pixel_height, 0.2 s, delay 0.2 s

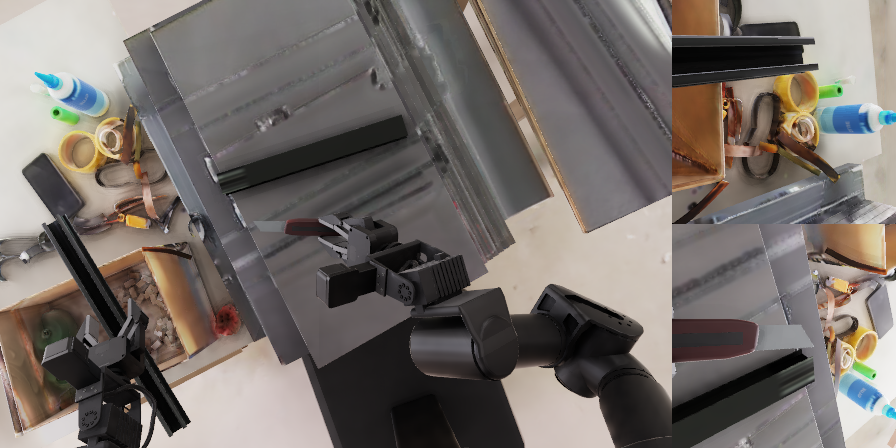R -41 809 6, -65 69 32, 5 -39 92, 26. L -410 855 -134, -31 67 68, 92 4 38, 68. Camera 1116, -4 100 2, 100 4 0

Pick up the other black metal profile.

R330230306500500500487 L106341261506480497502
